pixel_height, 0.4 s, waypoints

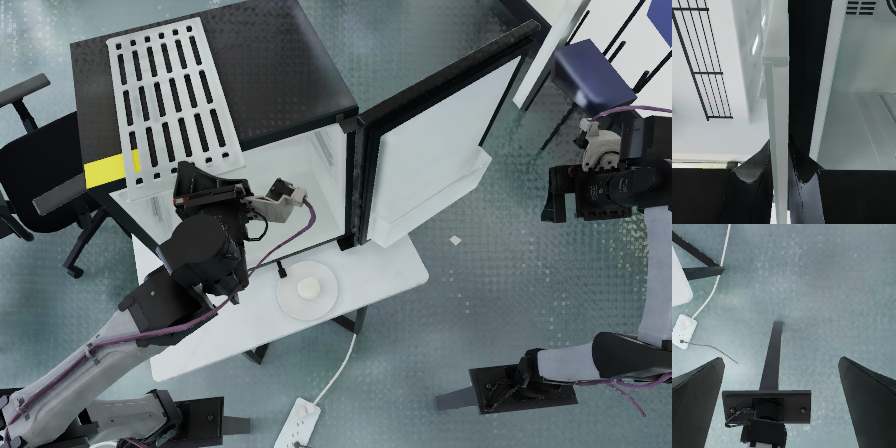R 452 654 371, -5 88 48, 100 1 9, 87. L -216 462 336, -23 -1 97, 2 100 1, 8. Camera 965, 0 88 47, 100 0 0

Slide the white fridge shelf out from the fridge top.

R567212312 L170176514502541502492
